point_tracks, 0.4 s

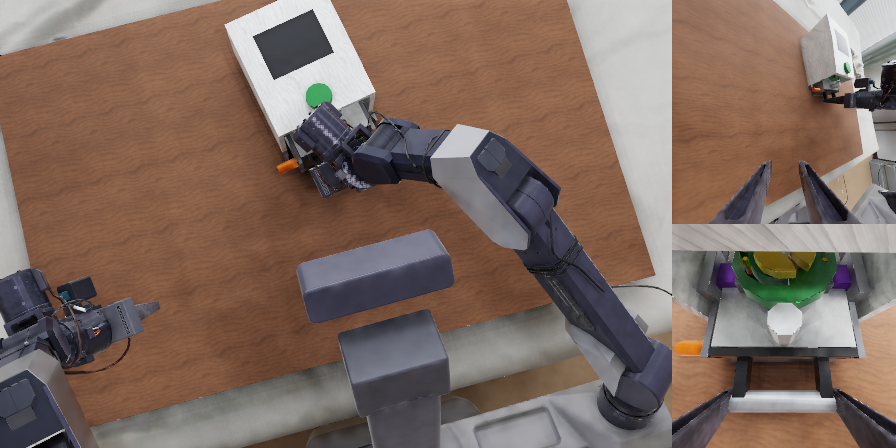R 17 -90 1300, -10 -7 99, 90 -44 6, 82. L -261 116 1148, 52 -22 82, 77 -29 -57, 26. Camera 1342, 0 -15 -99
0: (356.9, 166.5, 1.181)
1: (317.6, 180.6, 1.297)
2: (376.3, 152.0, 1.303)
10: (77.7, 337.3, 1.050)
11: (156.6, 304.6, 1.135)
12: (135.0, 312.3, 1.162)

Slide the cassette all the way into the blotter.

0: (356.2, 165.1, 1.182)
1: (327.6, 172.4, 1.299)
2: (363.2, 155.4, 1.303)
10: (77.7, 337.5, 1.050)
11: (156.7, 304.7, 1.135)
12: (135.0, 312.5, 1.162)
